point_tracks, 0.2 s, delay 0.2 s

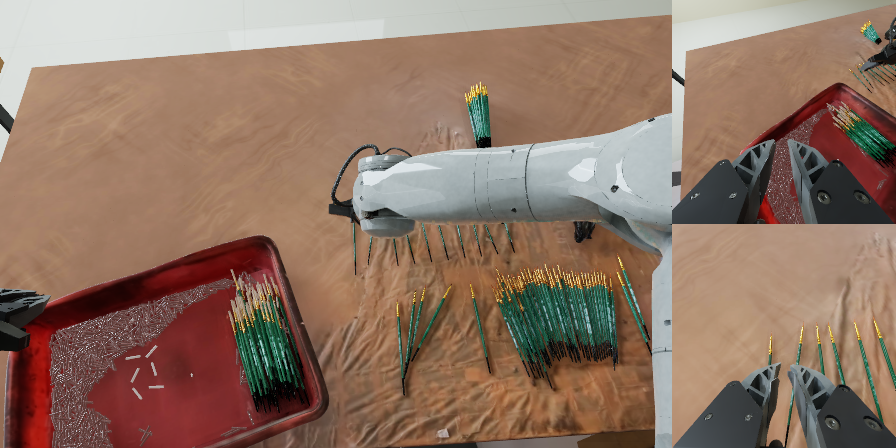R 58 -13 842, -4 8 100, 100 1 4, 14. L -386 96 568, 18 -13 98, 96 25 -14, 14. Camera 751, 0 -51 -86
0: (374.6, 210.3, 0.722)
1: (357.8, 217.1, 0.841)
2: (375.7, 217.4, 0.842)
10: (-64.7, 333.8, 0.451)
11: (46.3, 302.9, 0.566)
12: (23.2, 295.5, 0.571)

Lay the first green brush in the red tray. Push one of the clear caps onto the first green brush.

0: (356.5, 214.8, 0.732)
1: (344.5, 217.5, 0.852)
2: (362.1, 217.3, 0.852)
10: (-64.6, 333.9, 0.451)
11: (46.2, 302.9, 0.566)
12: (23.5, 295.5, 0.571)
